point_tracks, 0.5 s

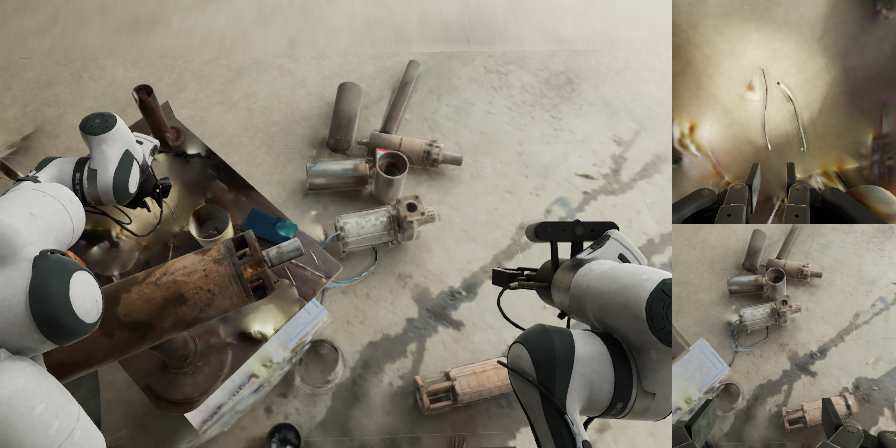R 332 86 819, -4 -2 100, 100 0 4, 89. L -474 -48 1209, -6 41 91, 91 -36 22, 26. Camera 1158, 1 -45 -90
0: (559.6, 282.7, 0.699)
1: (493.8, 272.6, 0.817)
2: (554.4, 272.5, 0.821)
10: (138.2, 182.6, 1.100)
11: (162.3, 202.3, 1.214)
12: (144.6, 208.5, 1.204)

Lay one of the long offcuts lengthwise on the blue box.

10: (135.0, 186.5, 1.156)
11: (158.9, 203.8, 1.271)
12: (142.1, 209.0, 1.263)
